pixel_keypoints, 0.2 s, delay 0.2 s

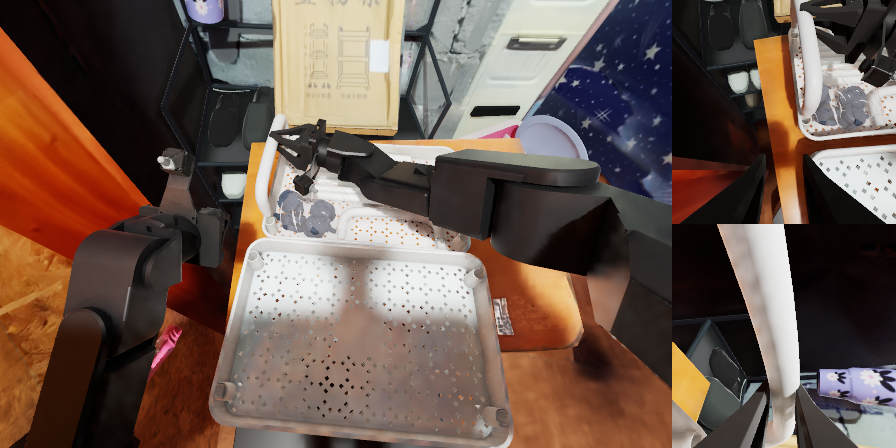R -116 -164 580, -96 -28 9, 8 -55 -83, 18. L -182 -7 451, 11 -27 96, 99 16 -7, 29. Base. Camera 558, 1 -50 -86

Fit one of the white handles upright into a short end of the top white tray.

R498405515442388502441376529 L328532500397498500363489501 B500500500
